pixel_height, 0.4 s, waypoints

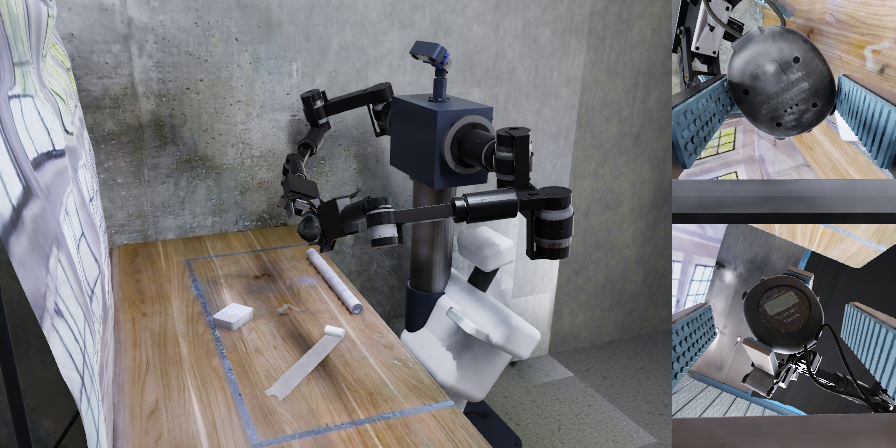R -77 570 1574, 15 25 -96, 90 37 24, 81. L -69 577 1538, -46 46 76, 25 89 -38, 68. Camera 880, 0 34 94, 100 0 0

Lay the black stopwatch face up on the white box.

R309227303495504510503 L310229303500500500493
